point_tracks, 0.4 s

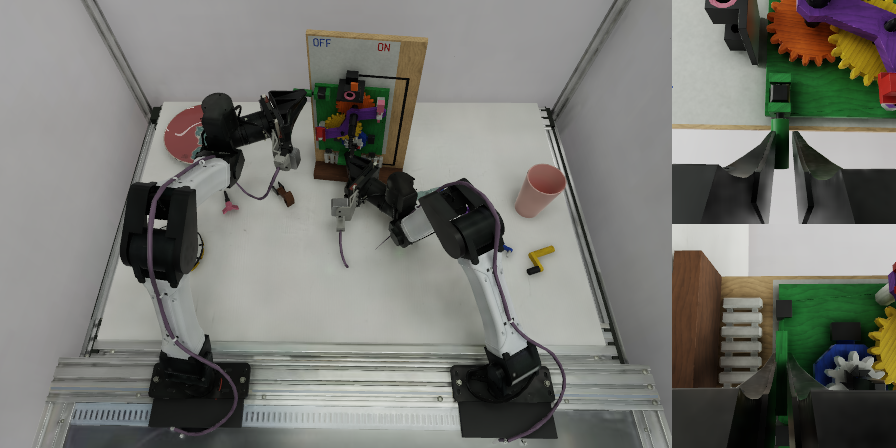R 31 -158 1101, -78 -53 33, -2 -51 -86, 8. L -75 -268 942, 93 -34 17, 2 50 87, 14. Camera 962, -1 -50 -87
0: (388.0, 184.6, 1.061)
1: (348.3, 163.7, 1.113)
2: (348.4, 156.4, 1.088)
10: (246.1, 114.1, 0.921)
11: (301.3, 103.5, 0.957)
12: (299.9, 91.4, 0.927)

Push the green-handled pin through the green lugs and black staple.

0: (387.7, 185.0, 1.063)
1: (348.4, 163.6, 1.114)
2: (348.4, 158.3, 1.097)
10: (252.3, 114.5, 0.918)
11: (308.1, 103.7, 0.945)
12: (307.5, 96.6, 0.928)
